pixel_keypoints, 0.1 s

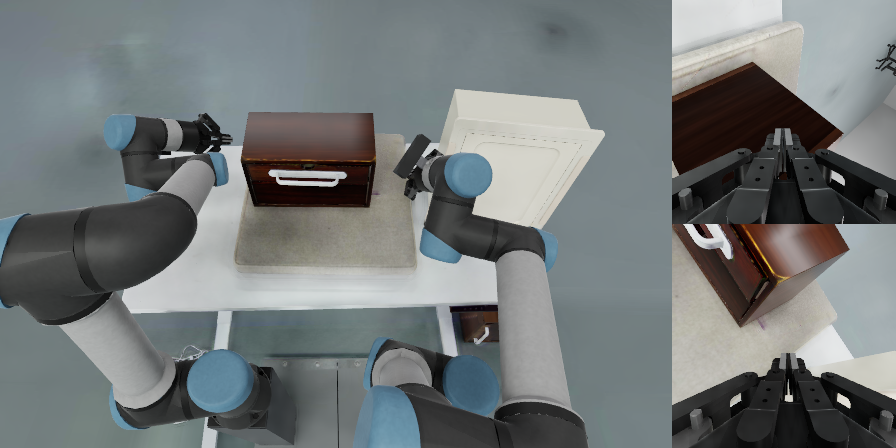R 186 -118 949, -14 -12 98, 56 -83 -2, 1. L -302 -231 1078, 57 -12 81, 1 -99 -15, 1. Camera 1050, 1 -53 -85

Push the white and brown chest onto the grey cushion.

R577395524561412522562404523 L354373509392374509392381508
